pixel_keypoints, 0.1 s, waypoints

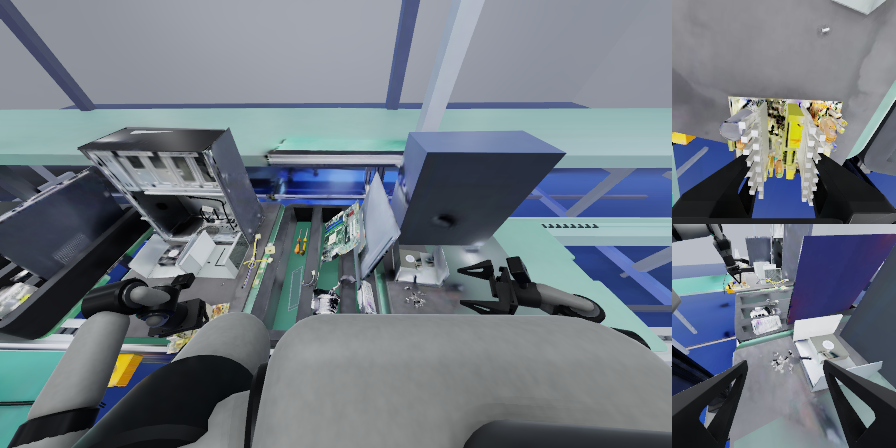R 333 161 489, -88 1 48, 35 -68 65, 90. L -394 277 529, -3 59 80, 97 -18 16, 48. Base. Camera 603, -1 -70 -72

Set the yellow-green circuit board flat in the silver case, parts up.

R689604501629619506625567495 L331633488370644487351650492 B500500500
